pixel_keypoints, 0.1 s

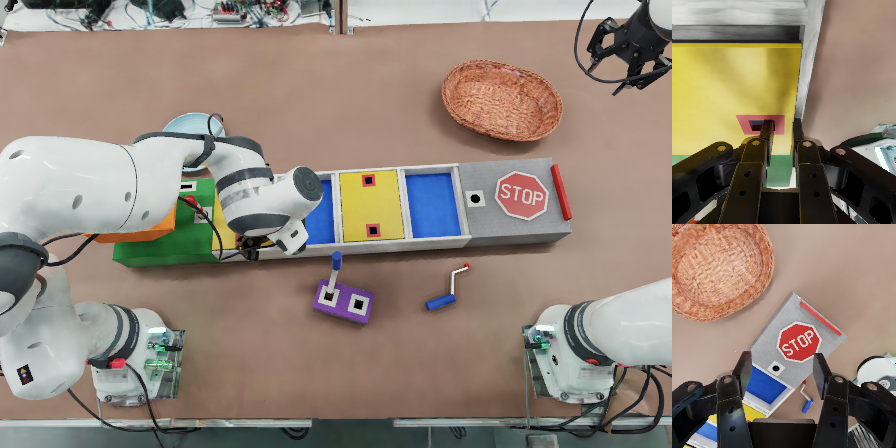R 524 -280 777, 2 35 94, 65 70 -28, 57. L -234 48 983, -53 34 78, 6 93 -36, 15. Camera 1036, -2 -34 -94

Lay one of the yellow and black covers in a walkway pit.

R810213500749268501784305499 L424504500406534503406522497
